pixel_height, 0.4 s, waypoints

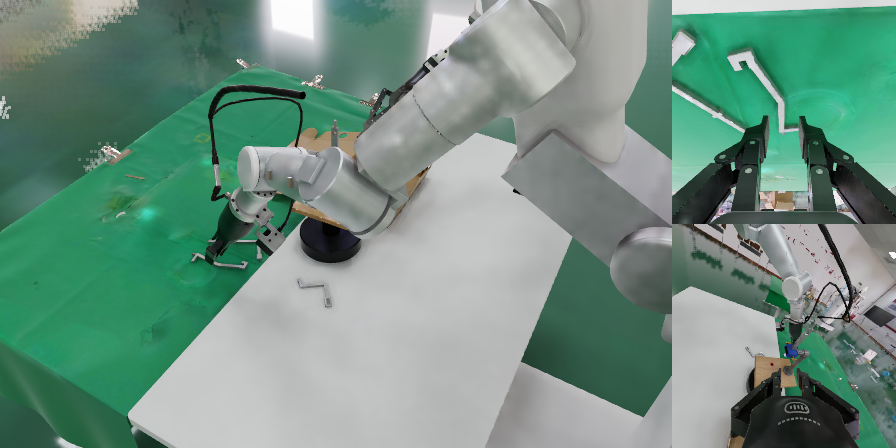R 71 772 1095, -73 56 -40, -68 -47 57, 31. L -272 989 960, -43 86 26, -53 0 -85, 29. Camera 1033, 0 68 73, 100 0 0

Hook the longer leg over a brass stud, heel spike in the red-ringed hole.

R368140261500500500499 L213259023500500500500
